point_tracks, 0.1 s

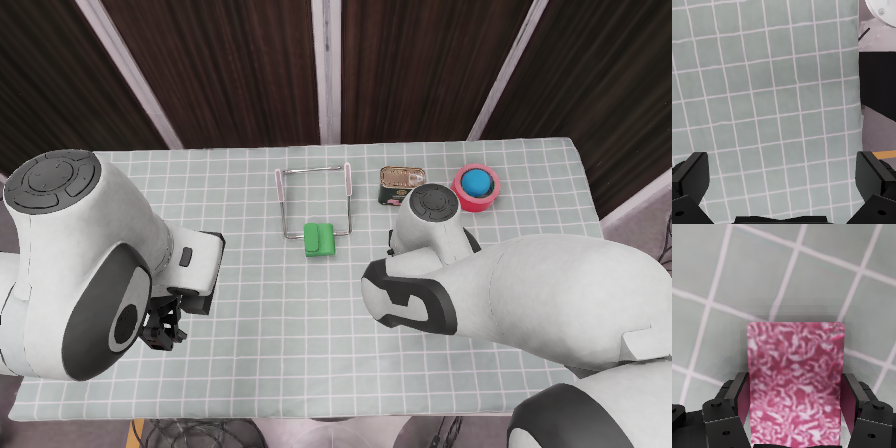R 141 100 923, 1 40 92, 36 85 -38, 52. L -213 114 627, 1 45 89, -10 89 -45, 85. Camera 907, -1 -40 -92
0: (411.8, 252.2, 0.813)
1: (396.3, 256.6, 0.936)
2: (410.6, 287.5, 0.909)
10: (155.6, 274.1, 0.520)
11: (177.4, 340.6, 0.604)
12: (196.0, 269.3, 0.651)

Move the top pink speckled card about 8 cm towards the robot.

0: (411.7, 252.3, 0.813)
1: (393.2, 249.9, 0.943)
2: (413.9, 294.7, 0.903)
